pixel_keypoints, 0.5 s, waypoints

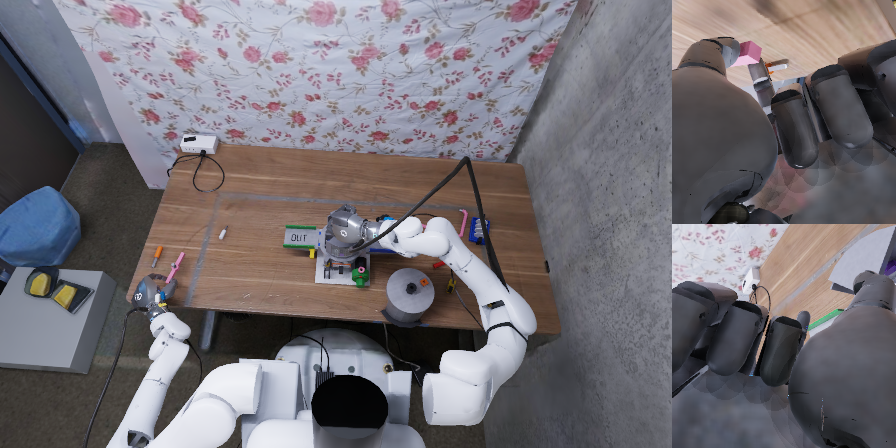R 29 -14 1180, 2 -50 87, 100 7 2, 53, tips -65 -133 230, -62 -198 232, -21 -142 134, -1 -145 130, 17 -145 120. L -557 184 1284, 10 3 99, -97 -22 10, 10, tips -71 157 212, -72 177 213, -35 150 115, -15 151 116, 7 157 113. Camera 1264, 2 -51 -86

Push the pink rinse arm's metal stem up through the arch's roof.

R512529501505496501520498501t504491499i503510499m500500500r500500500 L314590500332583499338584500
